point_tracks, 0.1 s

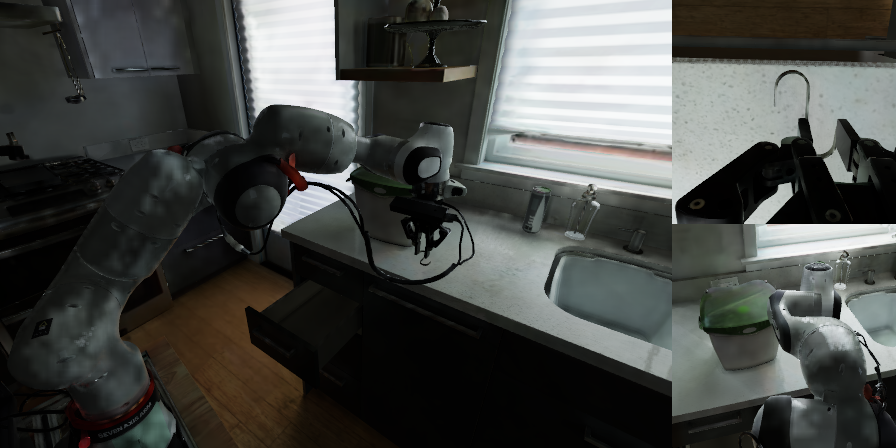R 239 77 914, 2 90 44, -79 -26 56, 25. Camera 557, -2 -89 -45
0: (426.6, 212.1, 0.861)
1: (429.8, 254.0, 0.901)
2: (414.8, 249.1, 0.926)

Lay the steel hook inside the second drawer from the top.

0: (426.1, 212.8, 0.864)
1: (425.1, 253.1, 0.912)
2: (418.4, 250.9, 0.923)
